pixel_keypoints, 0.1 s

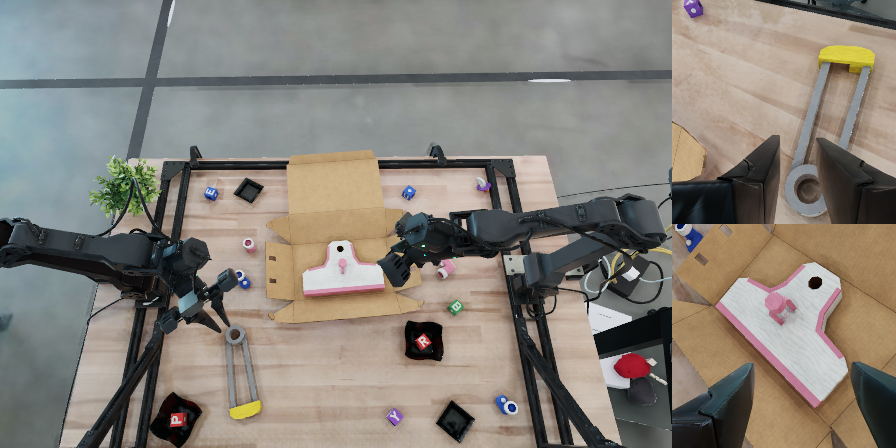R 117 71 940, -61 19 77, 61 -52 60, 51. L -247 217 918, 53 79 31, -81 58 -6, 20. Camera 1041, 0 -43 -90

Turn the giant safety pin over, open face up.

R564528506525555526547539512 L368601524380670536397661536
